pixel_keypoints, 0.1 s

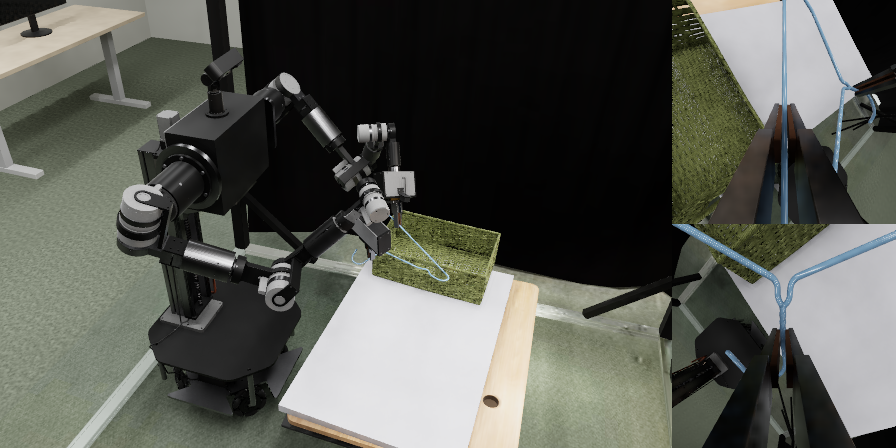R 106 95 1789, 8 66 75, 57 58 -58, 4. L 196 -1 1876, 7 100 1, -78 6 -62, 4. Base. Camera 1326, 0 -83 -56

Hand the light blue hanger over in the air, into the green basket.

R533508500531541502539553498 L559443500560500501563499498 B500500500
